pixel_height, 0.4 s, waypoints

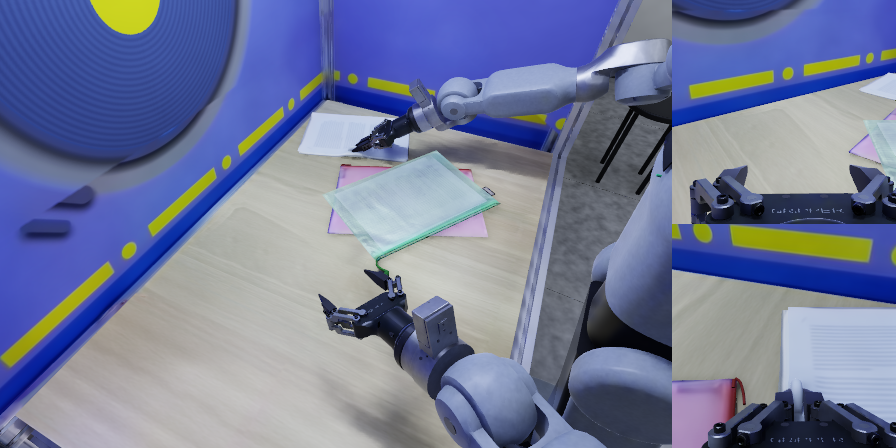R 47 662 934, -82 56 12, 14 0 99, 9. L 7 549 401, -51 34 79, 84 0 54, 88. Camera 685, -1 72 70, 100 1 0

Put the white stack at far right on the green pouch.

R356115119501500501491 L343283136500500500501
